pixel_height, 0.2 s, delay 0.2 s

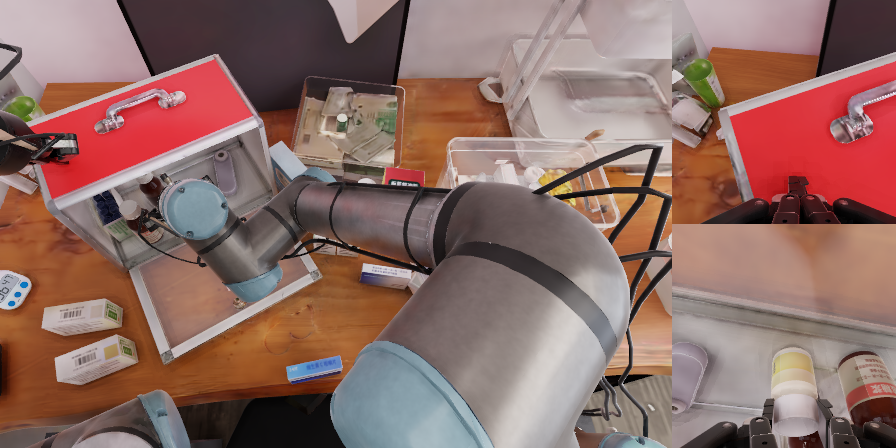R -297 683 386, -43 77 47, -74 0 -68, 37. L -395 492 352, -8 87 48, 99 1 16, 0. Camera 753, 2 89 45, 100 -2 0

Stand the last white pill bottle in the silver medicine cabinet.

R176202090500500500515 L060159258499500500499
